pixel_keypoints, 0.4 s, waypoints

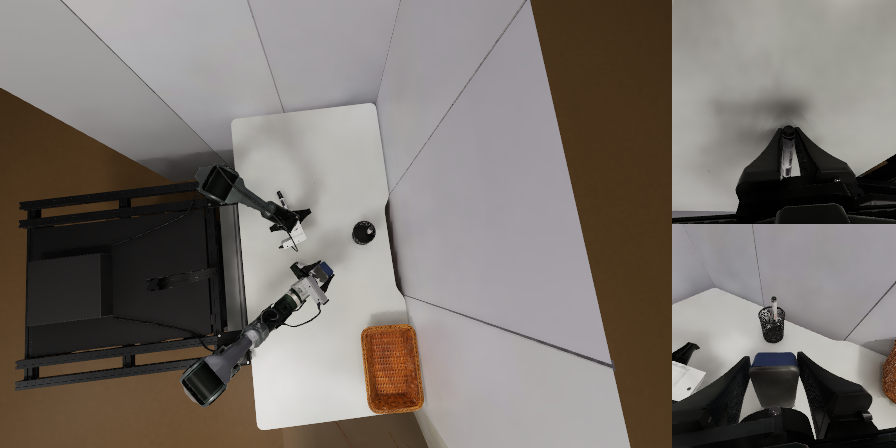R -39 154 1124, 65 -53 55, 68 73 -10, 56. L -172 -13 1319, -7 -2 100, -90 44 -6, 16. Camera 1320, 0 -14 -99

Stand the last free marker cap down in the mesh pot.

R463604501485564498492575502 L452492476454495479458492478
